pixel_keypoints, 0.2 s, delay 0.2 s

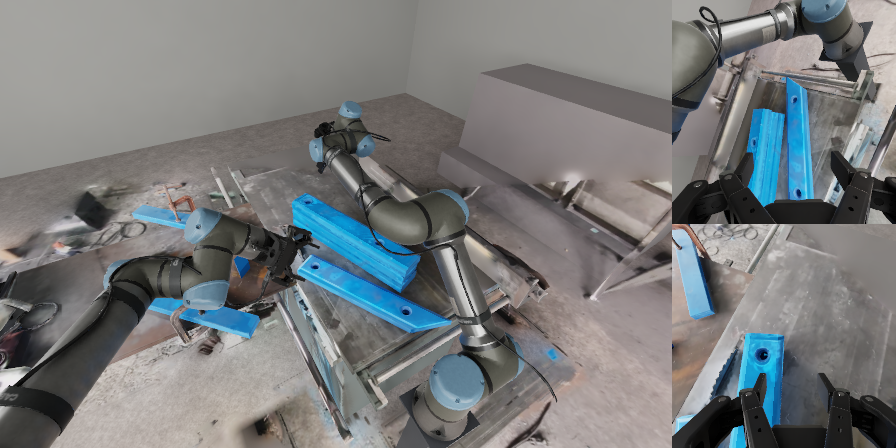R -45 -239 1317, -33 49 81, 62 -53 57, 61. L -67 104 821, 67 35 65, -40 91 -7, 88. Camera 993, 0 -75 -66

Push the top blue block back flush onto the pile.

R513366466498411452511394472 L439539500468584500482533500
